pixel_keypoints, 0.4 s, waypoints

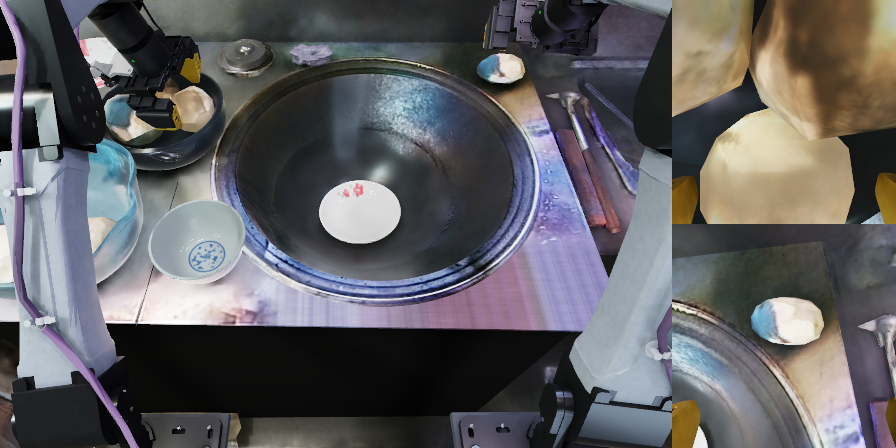R 302 -284 679, 9 -11 99, 99 10 -8, 93. L -253 -206 725, 21 39 90, 19 -92 36, 85. Camera 544, -1 -57 -82

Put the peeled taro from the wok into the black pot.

R743243579662246540728251574 L280189383336236409315326412
